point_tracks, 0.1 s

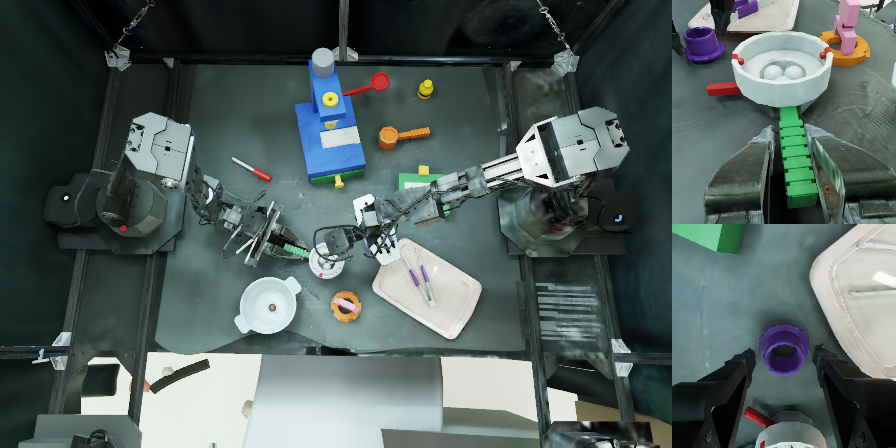R 88 36 985, -3 28 96, 37 90 -25, 48. L -81 66 985, 89 43 15, -38 89 -25, 16. Camera 983, 1 -27 -96
0: (380.9, 225.2, 0.869)
1: (368.5, 226.2, 0.993)
2: (380.1, 253.1, 0.976)
10: (252.6, 230.4, 0.968)
11: (297.5, 259.9, 0.981)
12: (303.9, 245.6, 0.990)

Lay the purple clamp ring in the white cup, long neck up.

0: (381.0, 225.3, 0.870)
1: (372.1, 234.3, 0.988)
2: (376.6, 244.9, 0.982)
10: (252.5, 230.5, 0.968)
11: (298.9, 256.7, 0.983)
12: (302.4, 248.8, 0.988)
